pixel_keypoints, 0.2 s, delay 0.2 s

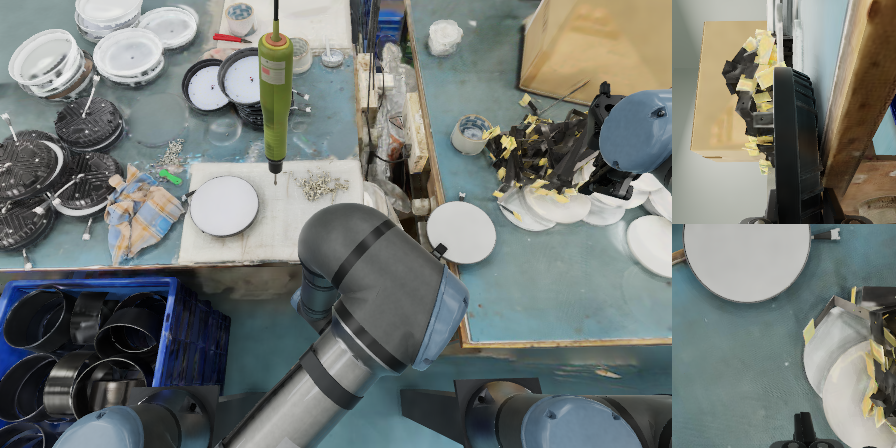R 447 -62 606, -1 42 91, 32 -86 40, 0. L 230 63 762, 69 -65 31, -2 42 91, 28. Camera 718, 1 -41 -91

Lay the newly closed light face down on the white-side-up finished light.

R806384498750456496751438500 L569598470602542459604537492
